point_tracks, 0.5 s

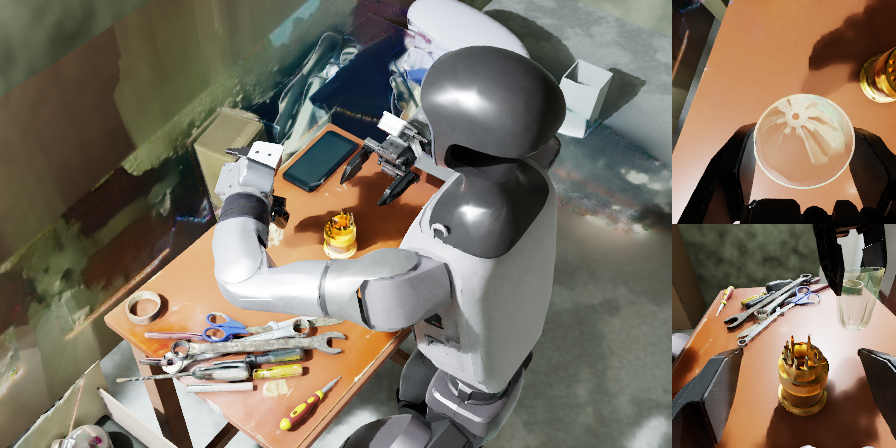R 43 -54 1305, -65 67 -37, -75 -47 47, 72. L -107 -10 1276, 16 25 95, 95 23 -22, 52. Camera 1049, -1 -66 -75
0: (410.6, 141.7, 1.349)
1: (386.0, 203.2, 1.284)
2: (341.5, 176.6, 1.326)
10: (245.7, 195.4, 1.162)
11: (288.1, 222.8, 1.268)
12: (244.7, 212.3, 1.284)

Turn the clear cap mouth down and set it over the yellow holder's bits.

0: (401.9, 135.7, 1.336)
1: (383.8, 197.4, 1.265)
2: (335.2, 173.3, 1.303)
10: (253.2, 217.0, 1.132)
11: (299.0, 219.1, 1.242)
12: (261.3, 209.7, 1.255)
